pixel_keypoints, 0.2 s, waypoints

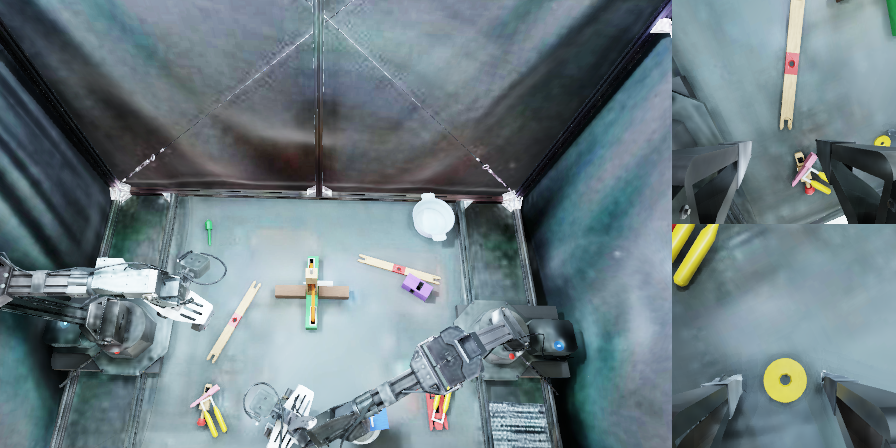R -142 455 1114, -48 16 86, 46 -79 40, 55. L -323 217 1035, 11 44 89, 93 28 -25, 50. Camera 1228, 3 -43 -90

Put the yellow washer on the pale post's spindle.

R461794511433802510451755512 L335621500372652499344634501
